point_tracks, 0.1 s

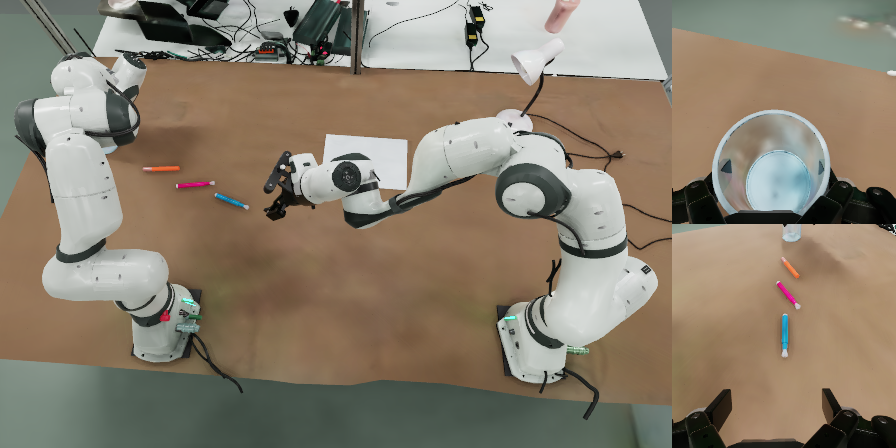R -182 -74 1133, -60 8 79, 38 -84 38, 88. L -835 -313 1363, -66 50 56, -32 -86 39, 86. Camera 1169, -1 -41 -91
0: (294.9, 192.4, 1.038)
1: (265.2, 213.9, 1.113)
2: (281.5, 183.6, 1.153)
10: (109.4, 111.9, 1.296)
11: (96.5, 123.1, 1.384)
12: (99.0, 146.4, 1.342)

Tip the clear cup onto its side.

0: (294.4, 192.9, 1.037)
1: (264.6, 214.4, 1.111)
2: (280.9, 183.9, 1.152)
10: (109.4, 111.9, 1.297)
11: (96.7, 124.5, 1.381)
12: (98.8, 144.9, 1.345)
